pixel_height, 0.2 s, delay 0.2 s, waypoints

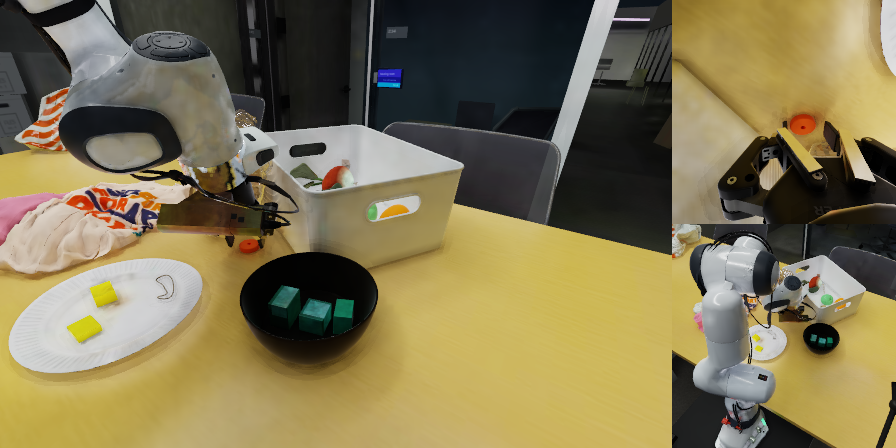R -161 311 520, 2 91 41, -100 -1 6, 54. Camera 332, 0 47 88, 100 -1 0

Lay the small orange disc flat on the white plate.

R249243014500500499499
